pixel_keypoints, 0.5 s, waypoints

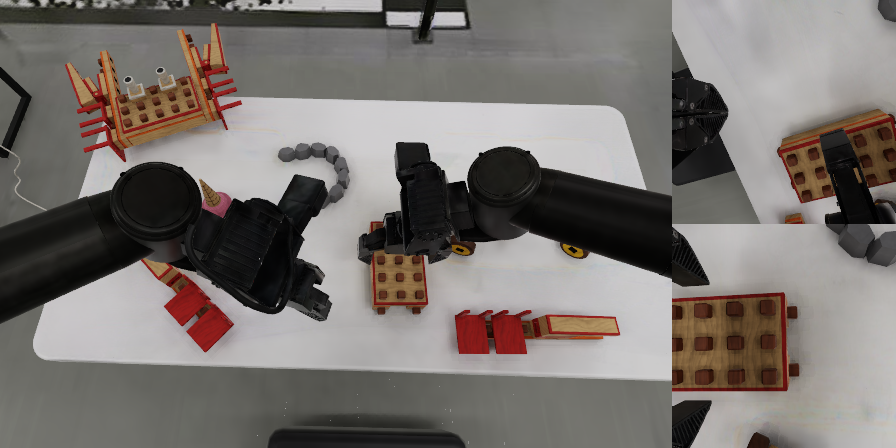R 113 66 720, 0 39 92, 100 -1 0, 103. L -27 136 616, 26 47 85, 90 19 -38, 0. Camera 740, 0 -39 -92

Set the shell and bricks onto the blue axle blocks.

R567535573525566562591565561 L456592500
